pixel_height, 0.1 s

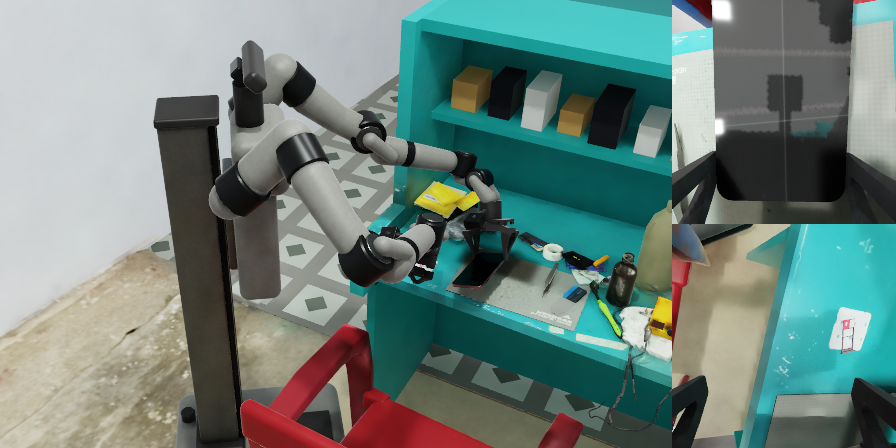R 204 1162 1524, -4 93 37, 27 -35 90, 89. L 385 1180 1588, 2 86 -52, -81 32 49, 78. Base. Camera 1248, 0 56 83, 100 0 0

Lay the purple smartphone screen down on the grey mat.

R420266108516502502501 L491254086488504495460 B500500500
